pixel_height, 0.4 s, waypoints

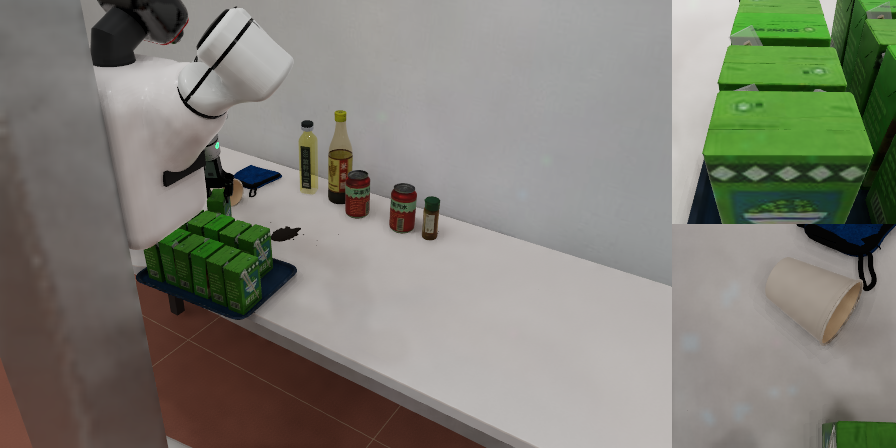R -276 689 1306, 3 95 32, 100 0 -9, 33. L -365 773 1180, 63 69 -35, -49 0 -87, 0. Camera 788, 0 51 86, 100 0 0

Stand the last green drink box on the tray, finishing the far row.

R218193108500500500467 L173256014500500500500
